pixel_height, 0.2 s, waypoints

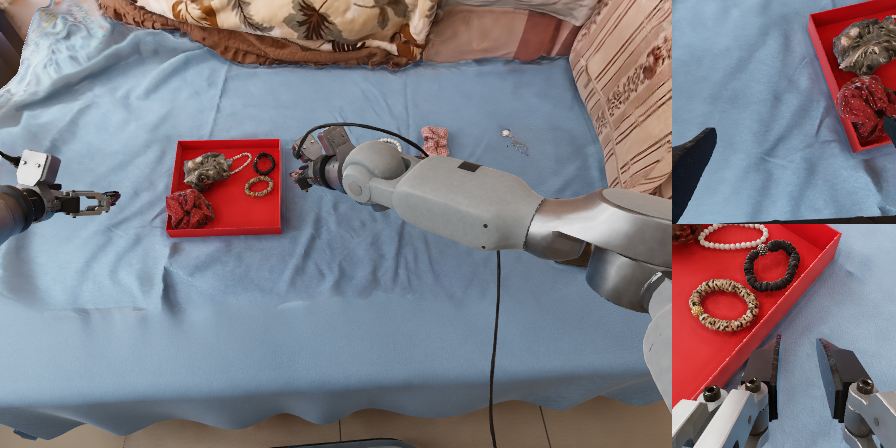R -52 758 515, -42 76 49, 75 -1 67, 26. L -404 643 387, 8 77 64, 99 0 -13, 100. Camera 820, 4 89 46, 100 -4 0

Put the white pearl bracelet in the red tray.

R311170060499506500501 L091192177500500500501
